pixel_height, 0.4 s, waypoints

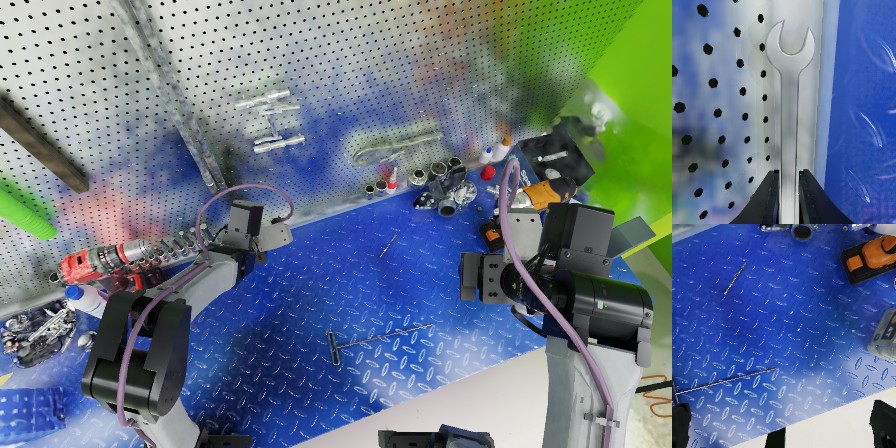R 249 573 201, -2 89 46, 100 2 -1, 90. L -196 833 379, -12 80 59, 27 60 -75, 9. Camera 892, 1 90 44, 100 -1 0

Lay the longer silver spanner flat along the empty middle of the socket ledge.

L250231054501501499491
